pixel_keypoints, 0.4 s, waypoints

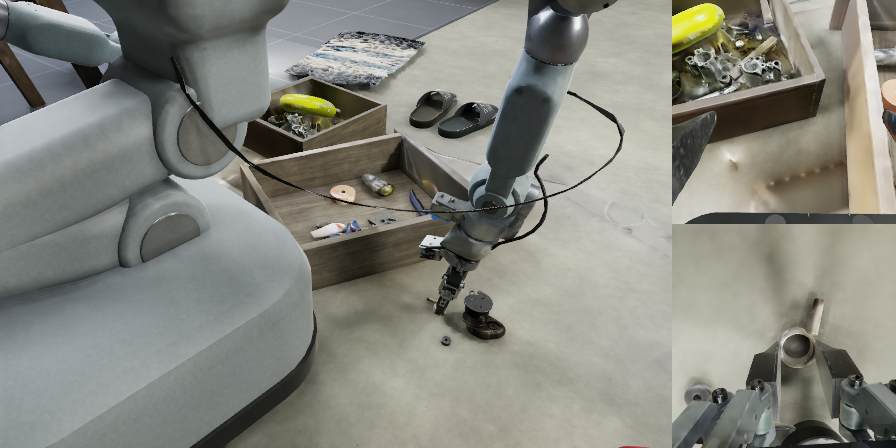R 205 161 1073, -19 74 64, 43 -53 73, 24. L -223 -295 1349, 72 22 66, 49 50 -71, 101. Camera 775, 0 -81 -59

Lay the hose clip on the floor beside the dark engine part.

R626559500601636496609609504
